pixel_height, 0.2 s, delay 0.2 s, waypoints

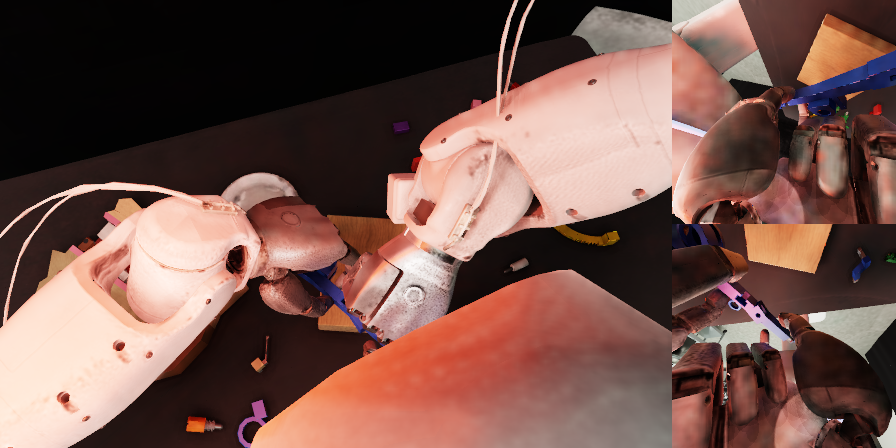R 52 605 108, -24 97 -2, 67 18 72, 26, tips -51 -76 196, -50 -112 198, -28 -77 96, -8 -81 89, 9 -88 81. L -1 617 154, 26 94 -22, 53 6 85, 11, tips -48 83 191, -48 104 192, -29 79 95, -10 81 92, 9 87 82. Camera 801, 0 93 37, 100 0 0

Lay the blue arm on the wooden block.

R380333192499499500498i500500500 L335294184500500500489i500500500
